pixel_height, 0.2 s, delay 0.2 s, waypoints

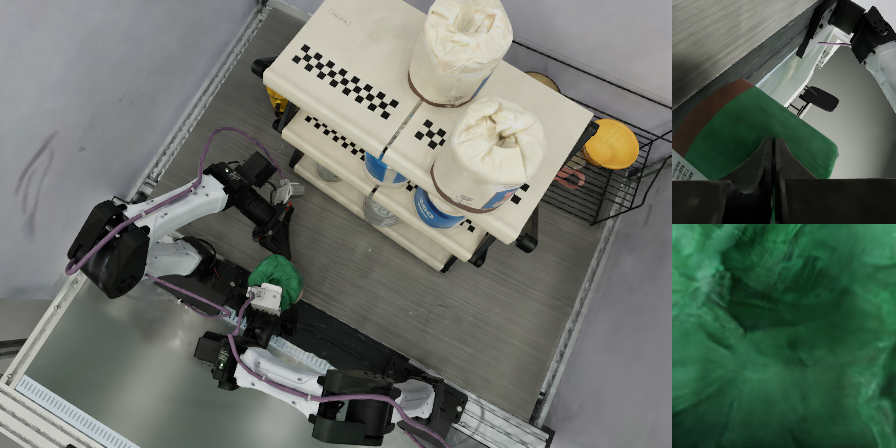R -142 924 19, 23 57 79, 96 -2 -27, 91. L -112 877 120, 67 53 -53, 59 -80 -5, 0. Camera 988, 0 98 21, 100 0 0

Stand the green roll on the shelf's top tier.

R283290087506502496498 L280264125482496508500
